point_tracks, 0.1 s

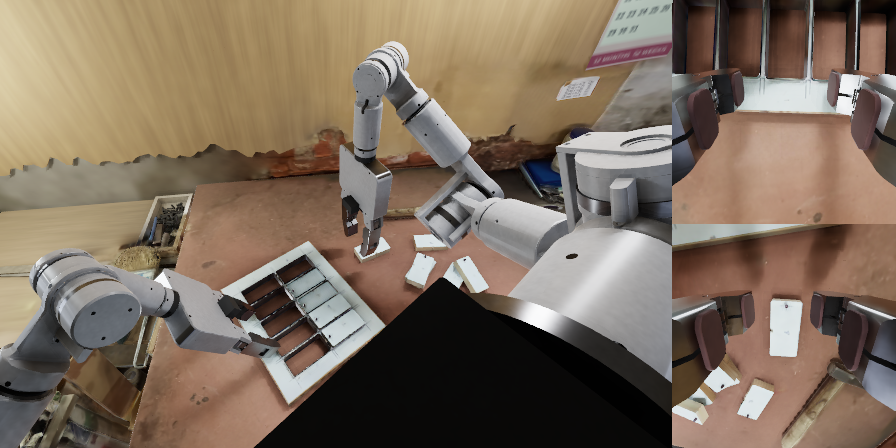R 64 49 899, 0 69 73, -46 -64 61, 72. L -184 254 768, 33 43 84, 61 58 -54, 102. Base. Head -41 47. Camera 774, 0 -68 -73
0: (361.2, 210.7, 0.811)
1: (367.4, 252.8, 0.870)
2: (350.8, 230.5, 0.927)
10: (228.8, 321.5, 0.667)
11: (272.3, 350.2, 0.735)
12: (247.7, 311.5, 0.801)
base: (0.000, 0.000, 0.000)
head: (-0.716, 0.818)

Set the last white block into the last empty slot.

0: (373.2, 206.1, 0.833)
1: (378.4, 248.3, 0.890)
2: (361.4, 225.0, 0.951)
10: (228.6, 321.6, 0.667)
11: (272.1, 350.3, 0.735)
12: (247.5, 311.6, 0.800)
base: (0.000, 0.000, -0.001)
head: (-0.714, 0.818)
